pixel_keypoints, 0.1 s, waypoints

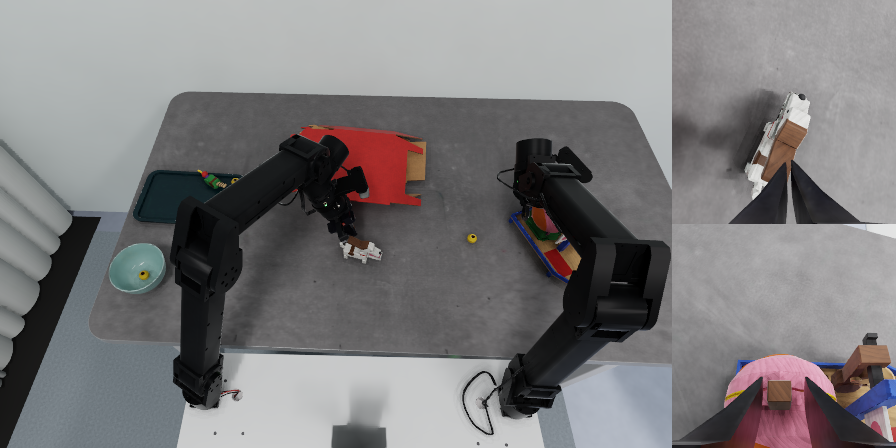R 492 -52 888, 72 8 69, 38 79 -48, 23. L 35 18 888, 48 58 65, 15 68 -72, 0. Camera 872, -1 -53 -85

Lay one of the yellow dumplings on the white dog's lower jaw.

R702457502713455507728481503 L489460500517517500515507500
